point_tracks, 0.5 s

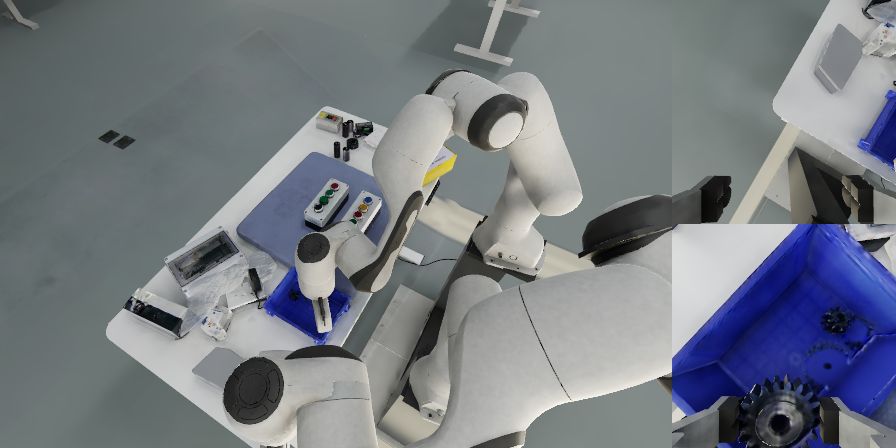R -46 212 976, 0 58 82, -20 -80 57, 48. L -91 347 627, 0 58 81, 1 -81 58, 75. Camera 995, 0 -58 -82
0: (317.0, 282.1, 0.879)
1: (321.2, 313.3, 0.957)
2: (316.9, 290.4, 0.996)
10: (274.2, 411.7, 0.529)
11: (286.4, 392.7, 0.654)
12: (281.3, 454.7, 0.599)

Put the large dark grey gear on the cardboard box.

0: (331.0, 244.3, 0.834)
1: (333.9, 279.3, 0.914)
2: (329.3, 258.7, 0.949)
10: (274.3, 411.7, 0.529)
11: (286.5, 391.9, 0.655)
12: (281.3, 455.5, 0.598)
